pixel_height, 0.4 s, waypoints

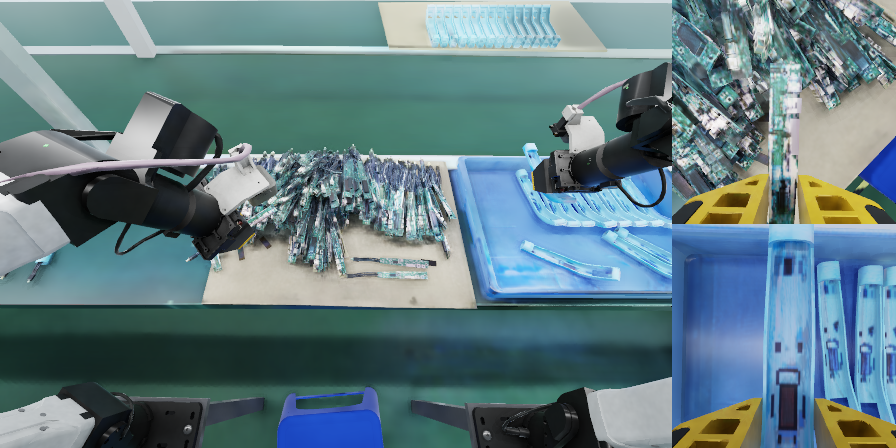R 395 445 338, -2 91 40, 100 0 4, 24. L -153 408 223, 25 92 31, 64 8 -76, 13. Camera 559, 0 87 49, 100 1 0

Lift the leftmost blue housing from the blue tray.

R548181115500500500489 L241192163501455495487
